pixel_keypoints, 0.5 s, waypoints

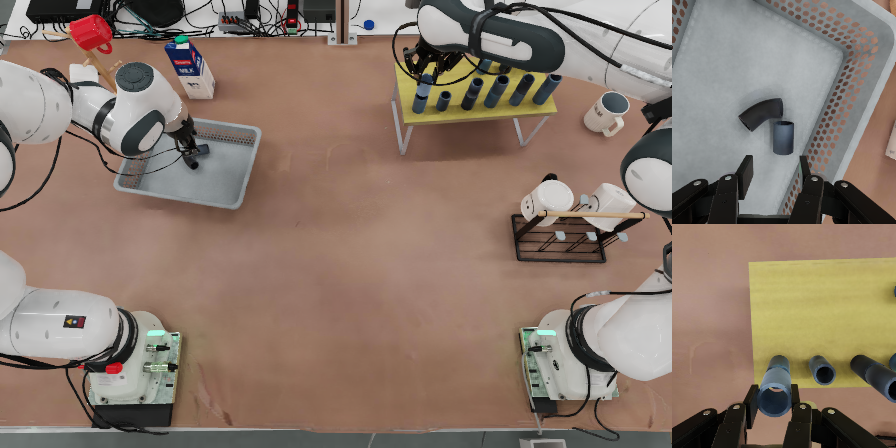R 215 -346 953, 2 36 93, 100 -8 1, 34. L -393 -229 1111, -3 14 99, -22 -97 13, 47. Camera 1046, -1 -36 -93

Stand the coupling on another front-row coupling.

R602225499586284499594284499 L350356523362360521366398521
